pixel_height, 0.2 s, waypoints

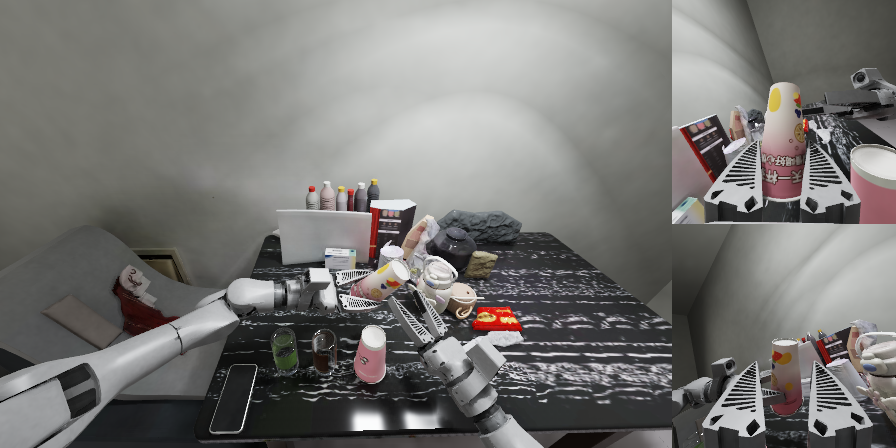R 173 476 407, -46 -29 84, 76 36 54, 92. L 105 512 474, 95 18 26, 20 30 -93, 82. Base. Camera 676, 0 54 84, 100 0 0

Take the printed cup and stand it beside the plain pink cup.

R406299200500500500502 L373288165500500500498 B500500500
